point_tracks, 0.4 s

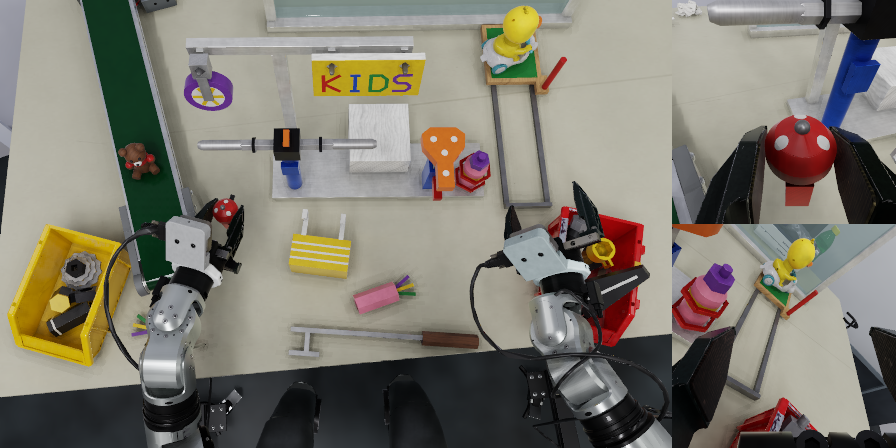R 263 -27 699, -3 -90 44, 70 -33 -63, 81. L -147 -20 742, 28 -82 50, 96 24 -14, 34. Camera 821, 0 -28 -96
0: (564.2, 292.8, 0.646)
1: (507.8, 216.3, 0.731)
2: (583.0, 187.6, 0.667)
10: (189.7, 287.7, 0.681)
11: (245.4, 214.2, 0.738)
12: (208.1, 204.7, 0.745)

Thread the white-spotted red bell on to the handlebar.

0: (564.2, 292.7, 0.646)
1: (507.7, 216.2, 0.731)
2: (583.2, 187.4, 0.667)
10: (142.8, 243.8, 0.646)
11: (184.0, 162.7, 0.706)
12: (152.7, 162.9, 0.712)
